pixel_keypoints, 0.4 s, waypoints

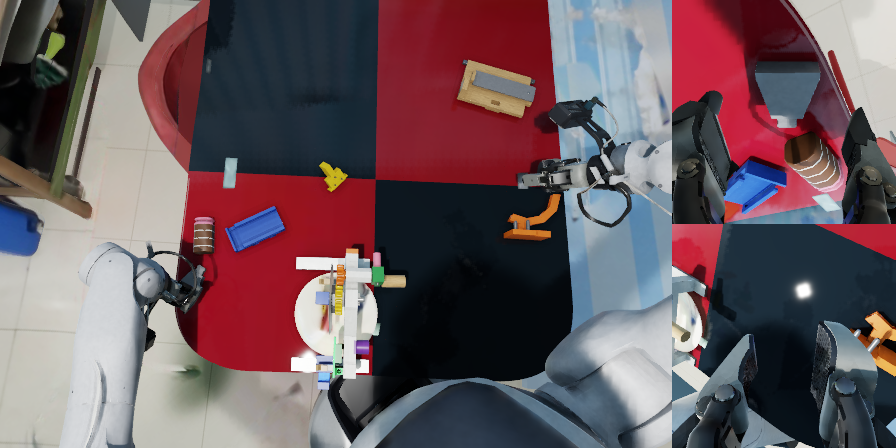R 366 -85 791, -50 -1 87, 85 -23 48, 37. L -339 138 919, 1 23 97, -87 -48 12, 74. Camera 994, 0 -22 -97

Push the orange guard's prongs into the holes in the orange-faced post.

R780454578705459561723470566 L320588500325579501362614500
